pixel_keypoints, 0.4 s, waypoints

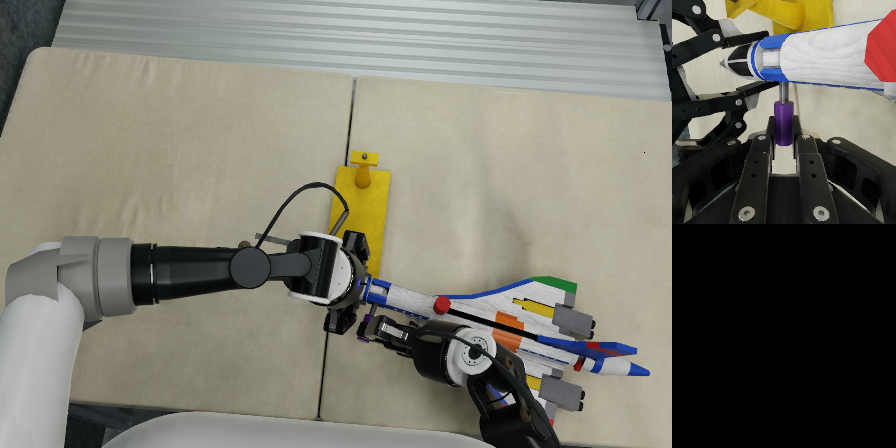R 47 152 885, -64 -4 77, 67 46 58, 17. L 35 92 910, 29 19 94, -22 97 -13, 37. Camera 962, 0 -40 -92

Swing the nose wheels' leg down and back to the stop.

R598682501529654507539662496 L502590499522632498530578498
